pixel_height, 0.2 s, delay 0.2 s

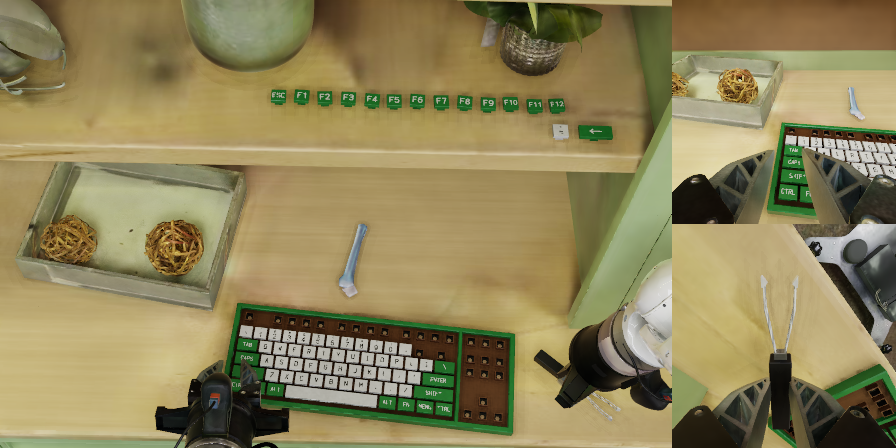R 305 1151 501, -20 96 18, -68 0 -74, 14. L -107 1094 475, 1 47 88, 100 0 -1, 22. Camera 1196, 1 85 53, 100 -2 0

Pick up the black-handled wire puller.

R570384040500467499486 L232371101500500500499
